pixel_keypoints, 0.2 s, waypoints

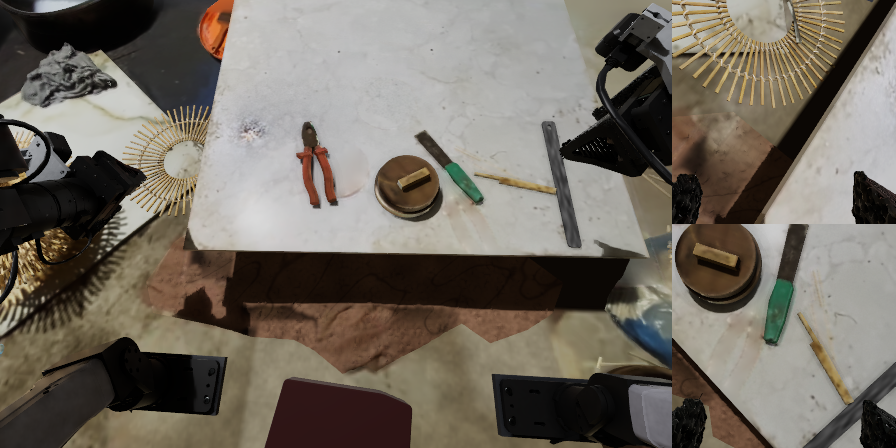R 297 -107 382, -30 2 95, 72 -65 24, 73. L -332 -53 513, 8 -24 97, 72 -66 -22, 70. Camera 703, -3 -36 -93

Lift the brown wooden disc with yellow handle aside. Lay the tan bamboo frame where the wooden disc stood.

R842301604701405558722332565 L241480579306411542291472559
